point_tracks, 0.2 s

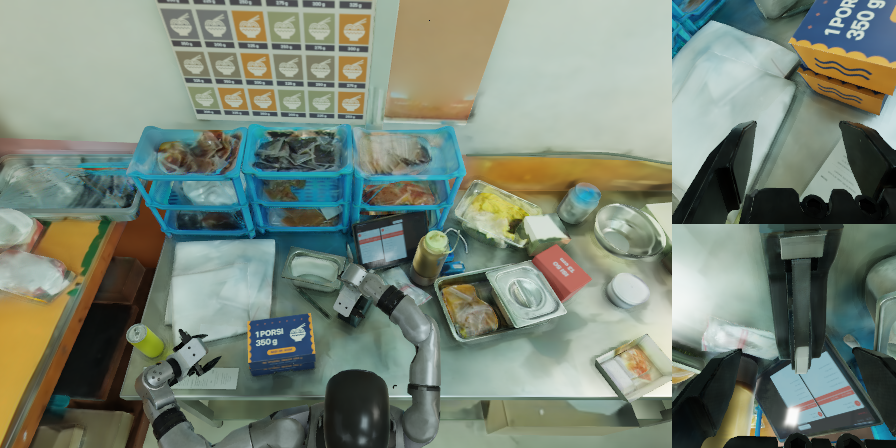R 71 177 1105, 16 31 94, -83 -47 30, 81. L -316 312 1007, 50 -15 86, 59 78 -21, 59. Camera 1131, 1 -57 -82
0: (356.7, 280.4, 0.992)
1: (377.3, 297.4, 1.090)
2: (346.3, 278.7, 1.120)
10: (170.2, 369.4, 0.904)
11: (219.0, 360.9, 0.999)
12: (202.6, 334.4, 1.015)

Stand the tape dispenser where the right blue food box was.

0: (358.2, 279.8, 0.993)
1: (378.7, 297.3, 1.090)
2: (347.9, 278.0, 1.121)
10: (170.1, 369.3, 0.903)
11: (219.0, 360.4, 0.998)
12: (202.3, 333.8, 1.014)
